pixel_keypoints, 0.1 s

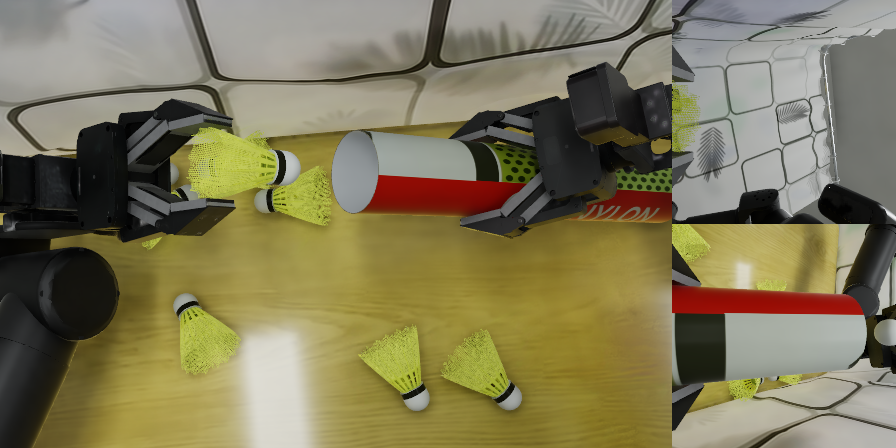R 115 -36 709, -84 23 49, -13 -96 23, 66. L -88 -42 562, 78 -8 -62, 4 100 -8, 52. Camera 844, 0 -31 -95

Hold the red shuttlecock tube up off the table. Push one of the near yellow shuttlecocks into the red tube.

R764384500633476507625404493 L275438499378482496376339496
